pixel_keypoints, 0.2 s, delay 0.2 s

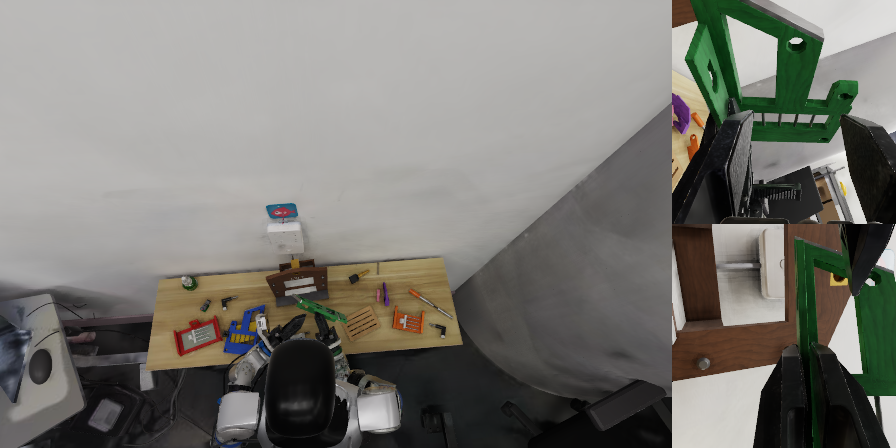R -52 255 1050, -37 -93 4, 7 -7 -100, 4. L -96 263 996, 78 -63 6, 4 -5 -100, 45. Camera 1205, 2 -43 -90

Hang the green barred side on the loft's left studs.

R498687501482628496482631504 L439672499473634508473628497
